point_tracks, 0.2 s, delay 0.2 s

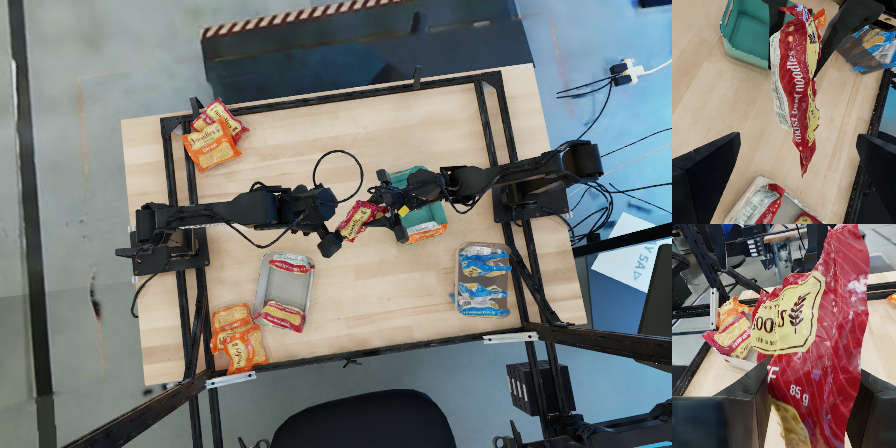R 66 -16 1226, -88 35 33, -24 -92 32, 32. L -8 3 1176, 55 14 82, 47 76 -45, 77. Camera 1448, 0 -15 -99
0: (410.9, 198.8, 1.187)
1: (366.7, 227.3, 1.218)
2: (360.9, 207.2, 1.234)
10: (300.2, 217.5, 1.078)
11: (342.7, 242.0, 1.155)
12: (322.5, 209.4, 1.198)

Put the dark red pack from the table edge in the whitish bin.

0: (410.9, 198.8, 1.187)
1: (364.9, 221.1, 1.223)
2: (362.7, 213.3, 1.229)
10: (299.3, 207.4, 1.064)
11: (347.2, 229.6, 1.133)
12: (324.8, 199.4, 1.182)
